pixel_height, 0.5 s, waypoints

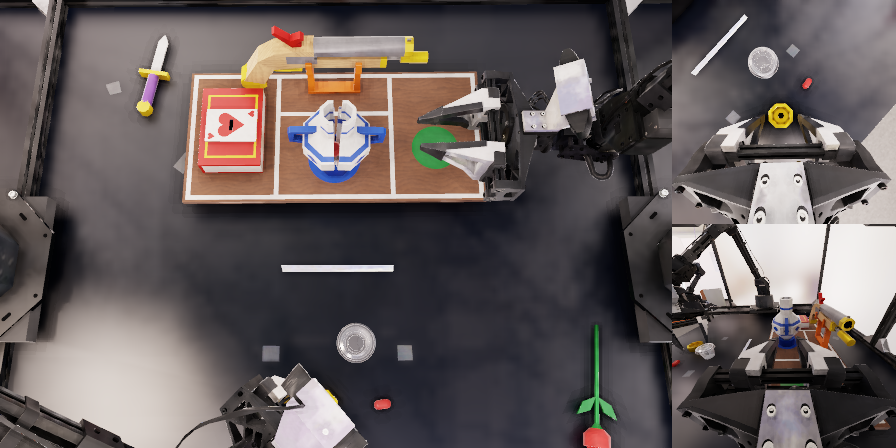R 108 585 279, -100 -3 0, 0 1 100, 30. L -28 676 -43, 37 87 33, 67 -1 -74, 60. Camera 693, -1 96 27, 100 1 0

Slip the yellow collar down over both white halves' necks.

R430133108500500500503 L316412019500500500470
